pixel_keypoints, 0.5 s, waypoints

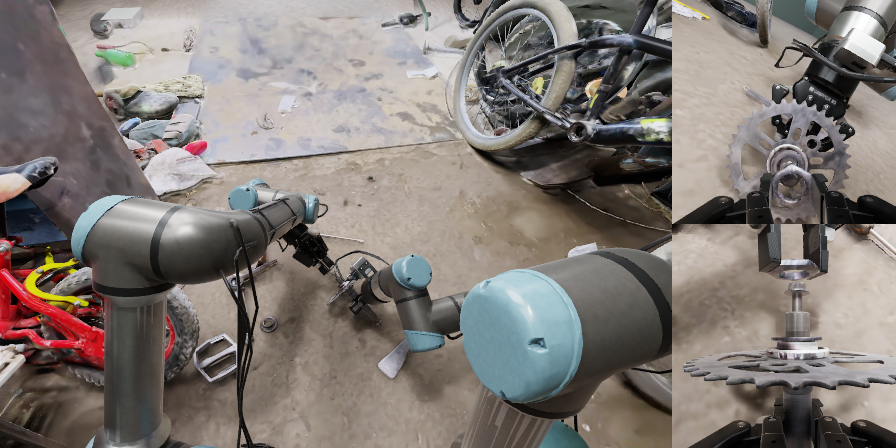R 59 215 990, -33 38 86, 66 -56 50, 23. L -25 123 992, 69 73 -6, -39 31 -87, 36. Camera 925, 0 -66 -75

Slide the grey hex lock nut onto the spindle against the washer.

R539600500519617505523610494 L466523499493571515496566483
